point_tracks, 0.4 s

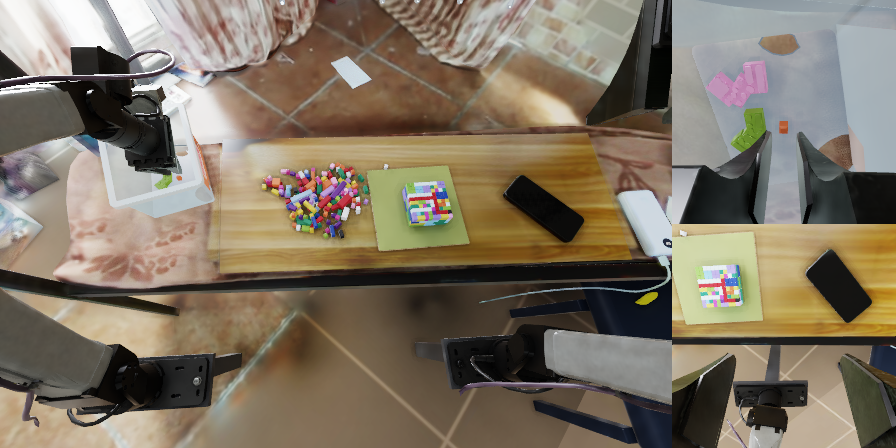R 342 -128 319, -4 -13 99, 100 -3 4, 87. L -351 -120 604, -7 -2 100, 99 -10 6, 20. Camera 557, 3 -37 -93
0: (824.4, 64.9, 0.200)
1: (592.6, 111.2, 0.317)
2: (683.0, 110.2, 0.322)
10: (135.8, 155.5, 0.484)
11: (181.6, 167.1, 0.605)
12: (162.1, 168.8, 0.602)

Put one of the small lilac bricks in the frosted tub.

0: (824.6, 64.9, 0.200)
1: (592.7, 111.2, 0.317)
2: (683.1, 110.2, 0.321)
10: (99.8, 142.0, 0.404)
11: (160.2, 152.7, 0.524)
12: (137.4, 154.6, 0.522)
